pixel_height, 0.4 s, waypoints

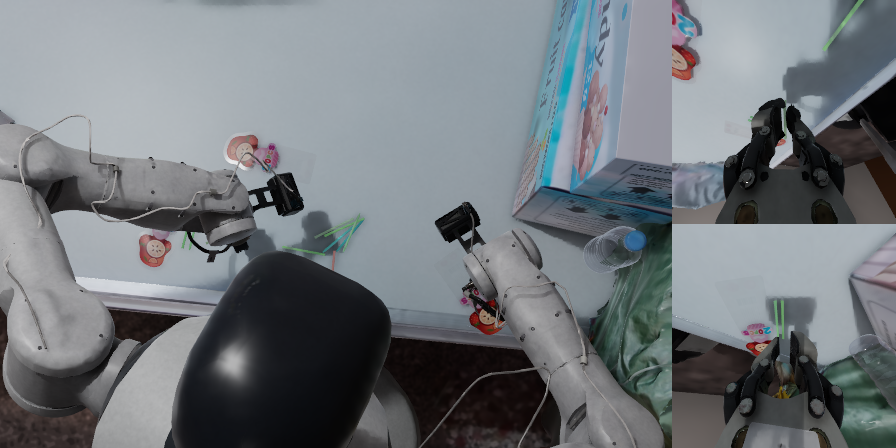R 274 1685 172, 10 99 6, 85 -12 52, 14. L -172 1687 243, 0 100 0, 36 0 -93, 2. Camera 1737, 0 99 15, 100 0 0

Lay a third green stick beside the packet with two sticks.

R495272053 L211221048501422500498
